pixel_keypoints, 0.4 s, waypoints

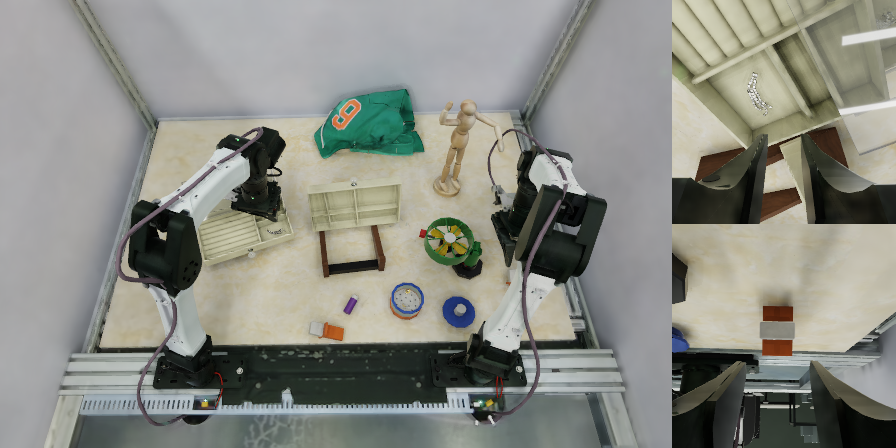R 428 83 957, 5 75 66, 100 -8 2, 47. L -157 -26 999, -12 40 91, 11 -90 42, 24. Camera 952, -3 -50 -87

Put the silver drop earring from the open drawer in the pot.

R694495501666554501697551501 L434454503435484499433506495
